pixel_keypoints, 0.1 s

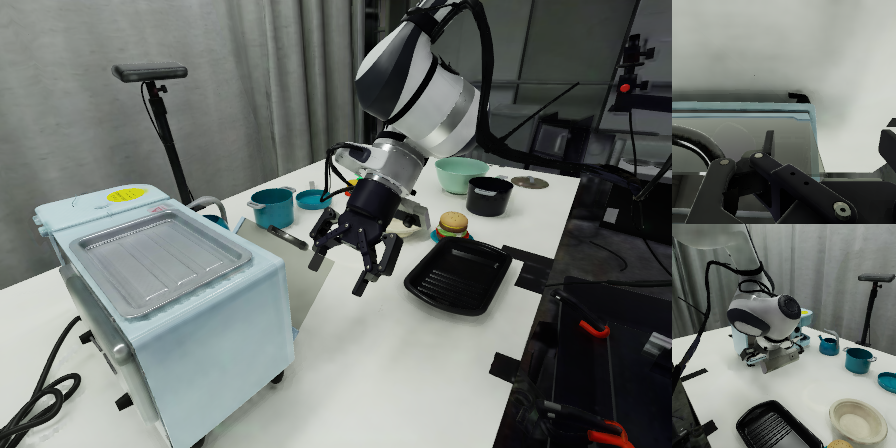R -5 90 514, -46 88 -9, 73 32 -61, 88. Camera 431, -3 -89 -46

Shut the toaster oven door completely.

R512462380456561411511607398
